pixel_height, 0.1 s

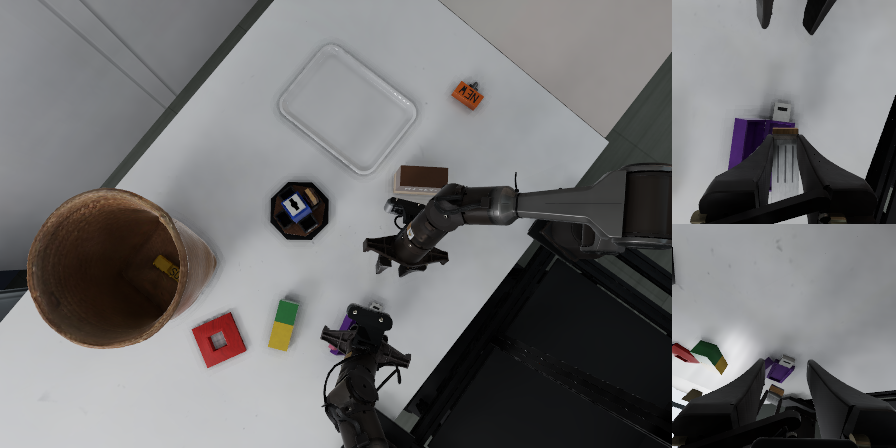R 110 869 -23, -30 84 -45, 95 26 -15, 44. L 69 869 -144, 21 93 31, 95 -12 -30, 26. Camera 938, 0 100 7, 100 0 0

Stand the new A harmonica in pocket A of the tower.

R390257078521488516500 L372325096499482483474
